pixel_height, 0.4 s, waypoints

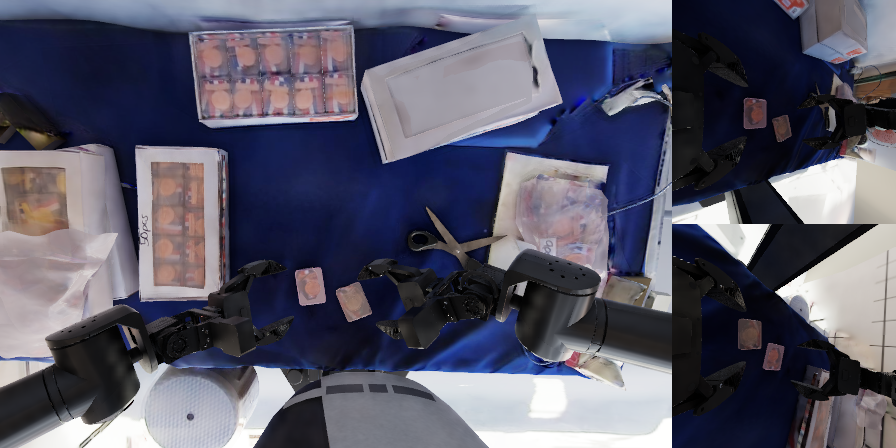R 58 733 -212, -66 71 -26, -38 -1 92, 92. L -86 734 -193, 69 72 9, 13 1 -99, 92. Camera 783, 0 100 -8, 100 0 0

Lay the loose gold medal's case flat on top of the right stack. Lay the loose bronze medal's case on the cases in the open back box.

R353303009499500500500 L310286011499500499500
